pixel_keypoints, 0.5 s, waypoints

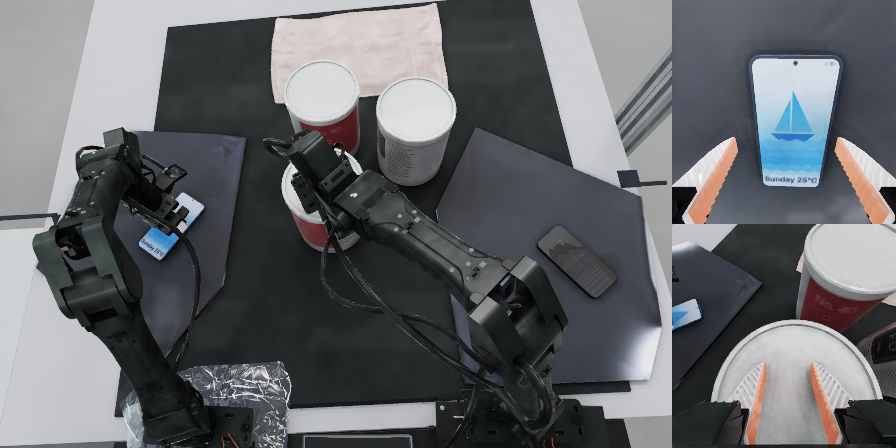R -39 -89 850, -27 -28 92, 88 -46 12, 41. L -372 -15 1022, 6 35 93, 83 51 -25, 90. Camera 957, -8 -37 -92

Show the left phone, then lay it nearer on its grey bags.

R499451513470443514496423512 L314466524356520518319481522
